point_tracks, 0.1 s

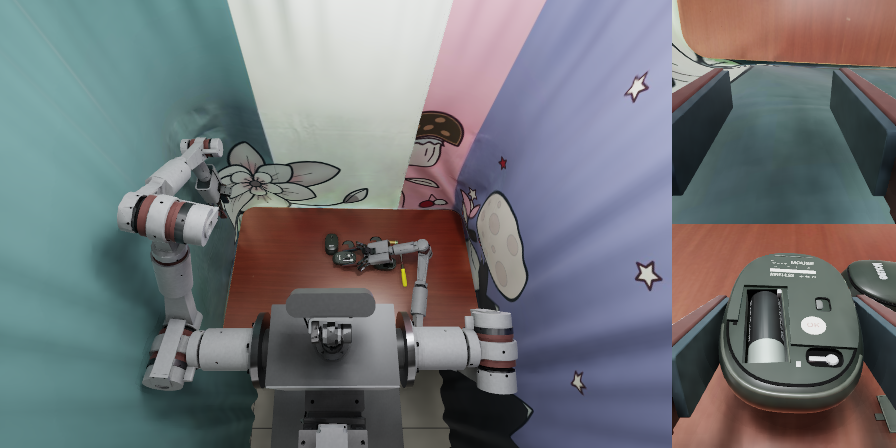R 37 142 1393, -91 19 36, -1 -89 46, 57. L -373 -52 1136, 0 44 90, 2 90 -44, 49. Camera 1346, -1 -46 -89
0: (372.8, 253.8, 1.349)
1: (345.2, 267.5, 1.375)
2: (344.8, 249.9, 1.411)
10: (212.8, 189.6, 1.028)
11: (223.2, 217.8, 1.121)
12: (225.7, 199.6, 1.151)

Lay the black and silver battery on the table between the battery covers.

0: (373.7, 254.7, 1.341)
1: (345.6, 262.0, 1.381)
2: (345.9, 253.5, 1.396)
10: (215.2, 190.7, 1.032)
11: (225.5, 218.6, 1.125)
12: (228.1, 200.3, 1.155)
